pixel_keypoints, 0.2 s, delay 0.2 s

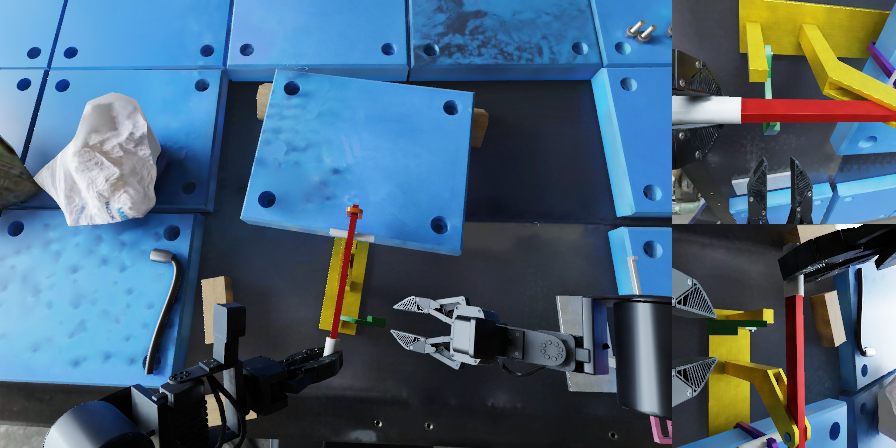R 117 173 606, -67 5 74, 17 -96 22, 36. L -8 235 595, 75 -2 66, 66 -4 -75, 24. Camera 764, -4 -24 -97

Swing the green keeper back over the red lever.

R628678505562684499566631501 L440730570500693573493687541
